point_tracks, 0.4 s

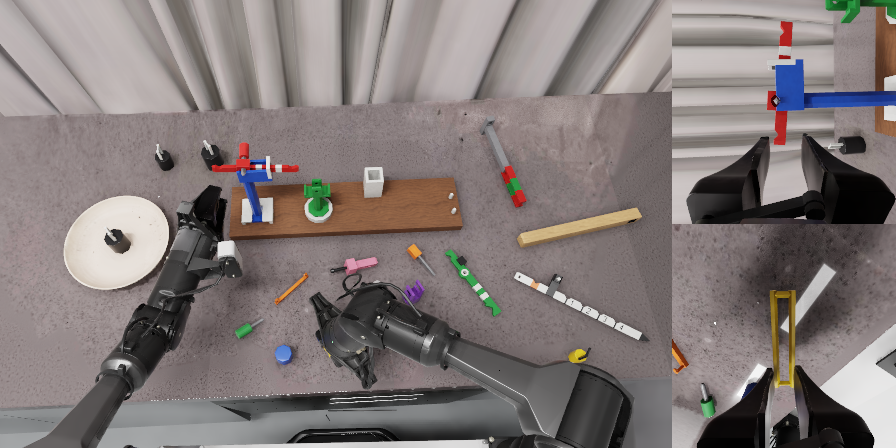R -3 207 793, -21 43 88, 56 79 -25, 16. L -200 -42 773, 23 -84 48, -3 49 87, 27. Camera 852, 0 -45 -89
0: (350.8, 331.5, 0.688)
1: (327.9, 338.7, 0.798)
2: (340.0, 357.4, 0.789)
10: (184.6, 263.6, 0.716)
11: (216.0, 205.8, 0.794)
12: (210.2, 190.4, 0.753)

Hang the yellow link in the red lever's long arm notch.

0: (351.8, 314.6, 0.665)
1: (310.2, 331.0, 0.758)
2: (314.3, 343.1, 0.752)
10: (189.4, 266.6, 0.679)
11: (234.1, 214.8, 0.764)
12: (222.1, 194.5, 0.729)
